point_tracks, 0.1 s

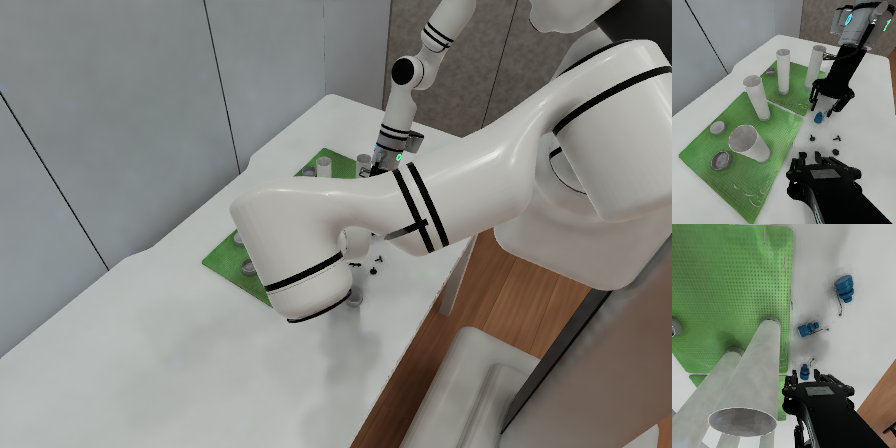R 66 3 976, -24 88 40, 85 39 -36, 38. L 4 77 888, 3 20 98, 100 3 -4, 26. Camera 747, 0 -68 -73
0: (381.8, 174.3, 0.928)
1: (354.9, 220.4, 0.987)
2: (378.1, 230.7, 0.966)
10: (335.8, 254.7, 0.770)
11: (349.5, 263.3, 0.887)
12: (326.2, 262.6, 0.889)

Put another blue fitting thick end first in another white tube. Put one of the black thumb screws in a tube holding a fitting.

0: (381.0, 181.6, 0.933)
1: (354.6, 227.3, 0.991)
2: (377.4, 237.5, 0.971)
10: (336.1, 252.2, 0.794)
11: (348.8, 264.8, 0.908)
12: (326.4, 263.8, 0.910)
